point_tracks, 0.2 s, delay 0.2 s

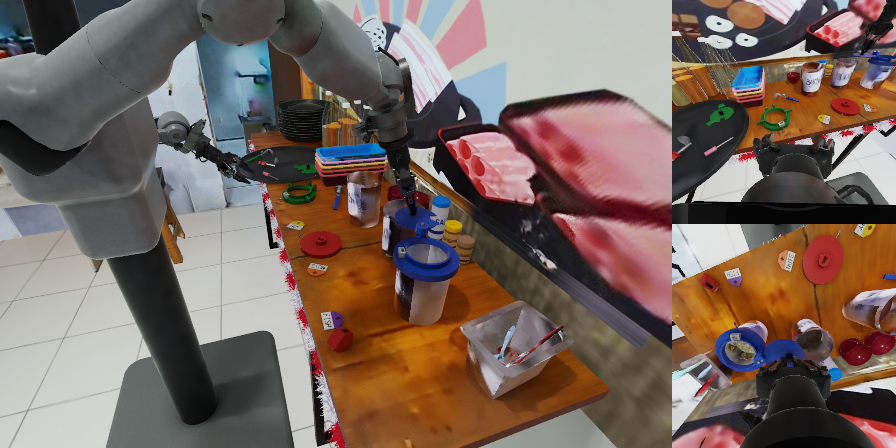R 185 -38 806, 33 79 51, 0 -54 84, 15. L -297 -163 1162, 80 49 35, 4 53 -85, 89. Camera 590, -1 -85 -53
0: (400.7, 164.8, 0.744)
1: (413.5, 212.2, 0.791)
2: (410.6, 205.0, 0.820)
10: (219.5, 158.3, 1.120)
11: (248.4, 184.0, 1.115)
12: (253.8, 171.2, 1.208)

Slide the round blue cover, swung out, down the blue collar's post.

0: (399.9, 169.2, 0.750)
1: (411.8, 214.5, 0.803)
2: (410.2, 210.4, 0.819)
